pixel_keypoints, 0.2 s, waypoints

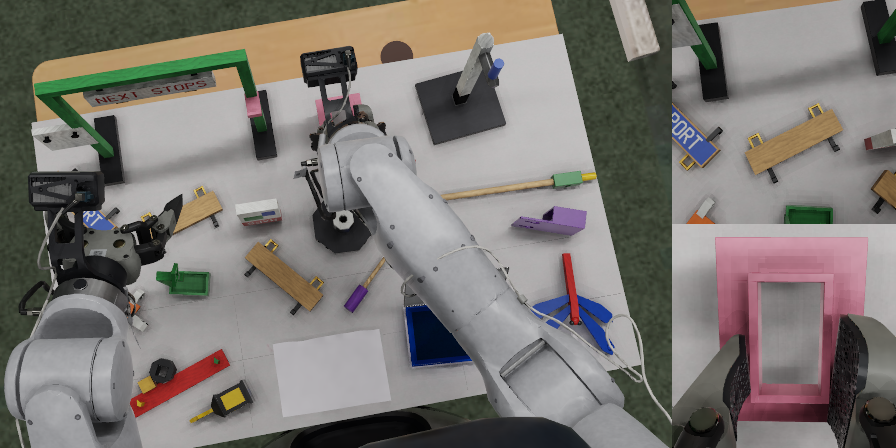R 11 -136 1163, -10 -33 94, 98 -17 4, 35. L -243 -28 946, 0 -71 71, 100 -3 -3, 121. Camera 1186, 0 -17 -99

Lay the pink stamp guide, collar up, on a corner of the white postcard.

R530410480500384481524372481
